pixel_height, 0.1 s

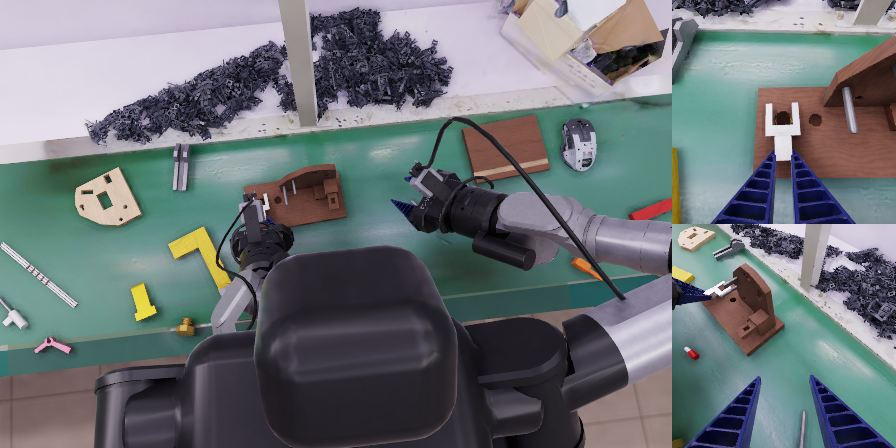R 130 1023 273, -66 63 41, 53 0 85, 51. L -157 1122 234, -13 71 69, 98 0 18, 16. Camera 1159, 0 98 20, 100 0 0

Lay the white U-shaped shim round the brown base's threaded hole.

R402190136500500500499 L263221031499502499484
